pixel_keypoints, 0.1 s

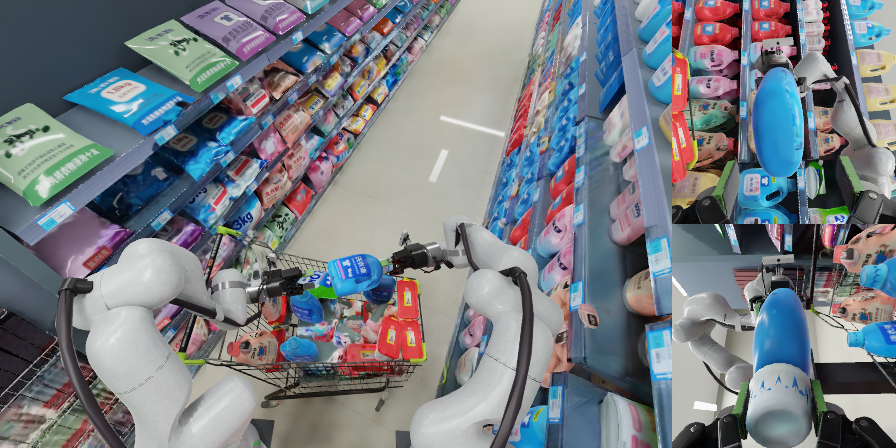R 164 155 1187, -96 21 -21, -3 63 78, 53. L -74 187 1145, 97 -17 15, 1 -62 -79, 87. Camera 2151, 2 -63 -78

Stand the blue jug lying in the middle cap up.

R580549486549560514549567488 L440594495475574498476595491
